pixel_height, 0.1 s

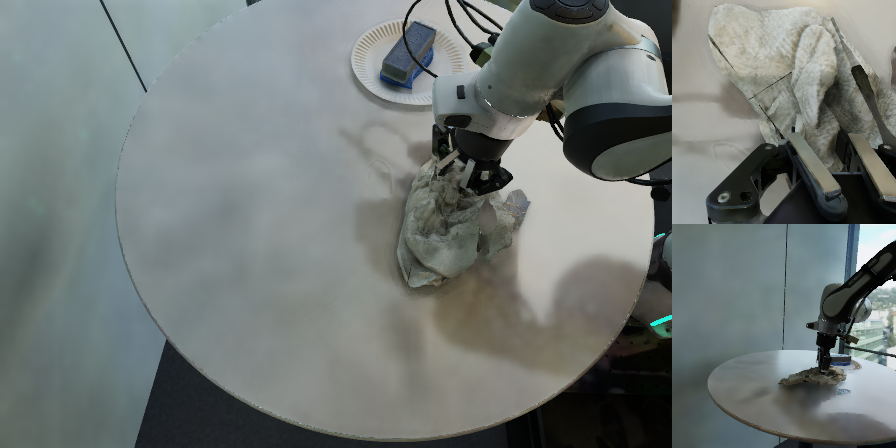R 190 659 408, -11 99 2, 67 9 -74, 37. Camera 697, 0 89 45, 100 0 0

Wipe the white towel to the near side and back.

R451177037500503499463
